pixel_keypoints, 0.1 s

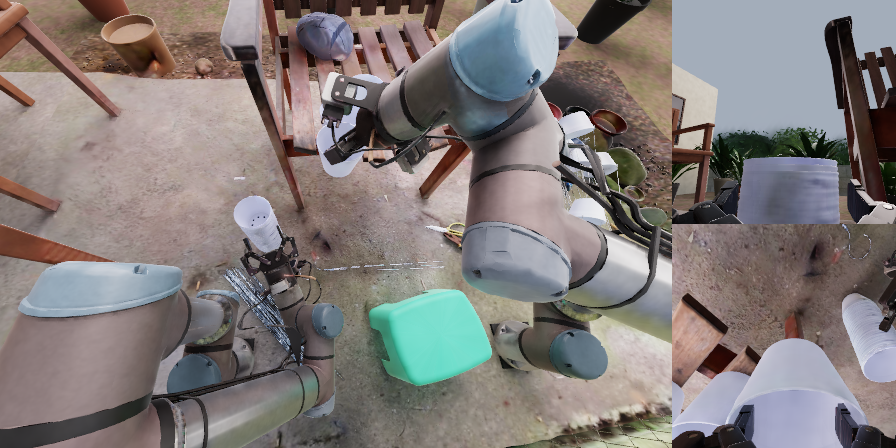R 10 -164 451, -45 -6 89, -68 67 -29, 67. L -210 22 613, -39 -92 2, 90 -38 20, 88. Camera 844, 3 -38 -93

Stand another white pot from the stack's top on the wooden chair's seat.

R566346477542356490506398479
